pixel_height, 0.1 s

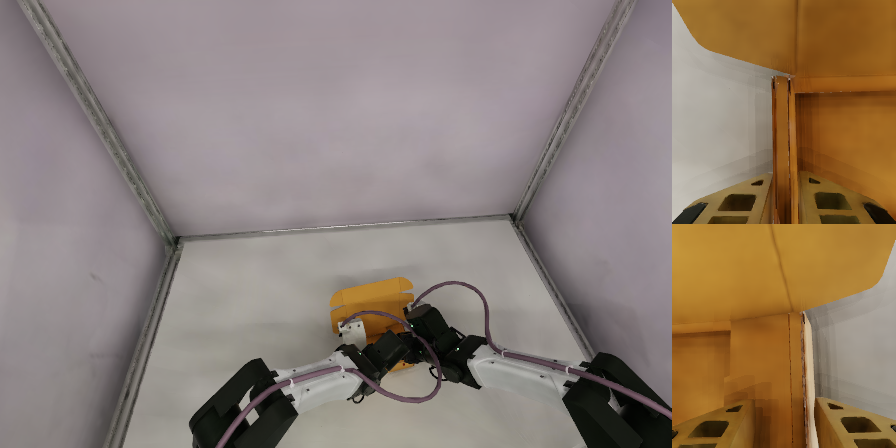R 148 833 373, -27 81 52, 96 19 21, 28. L 14 849 340, -12 83 55, 98 0 20, 9. Camera 884, -2 73 68, 100 3 0

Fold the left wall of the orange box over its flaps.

R407344040498499495499 L353358035500500500498
